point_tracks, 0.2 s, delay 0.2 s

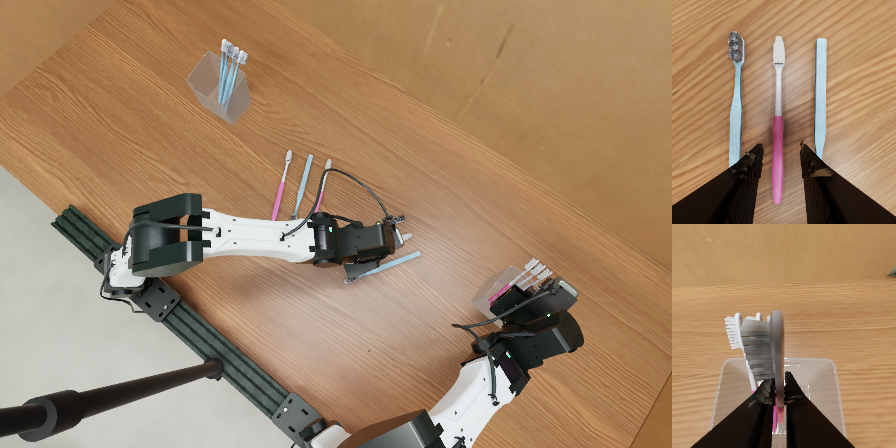R 376 133 810, 51 -41 76, 75 64 -16, 4. L 68 60 921, 38 10 92, 35 91 -24, 35. Camera 946, 1 -26 -97
0: (520.0, 330.3, 0.719)
1: (525.9, 288.9, 0.812)
2: (536.2, 297.3, 0.808)
10: (347.9, 248.9, 0.811)
11: (371.8, 262.9, 0.915)
12: (362.5, 239.7, 0.928)

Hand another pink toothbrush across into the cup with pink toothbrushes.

0: (519.1, 330.5, 0.720)
1: (525.7, 289.6, 0.813)
2: (534.2, 296.5, 0.810)
10: (343.3, 250.7, 0.835)
11: (365.0, 264.4, 0.941)
12: (355.9, 241.6, 0.954)
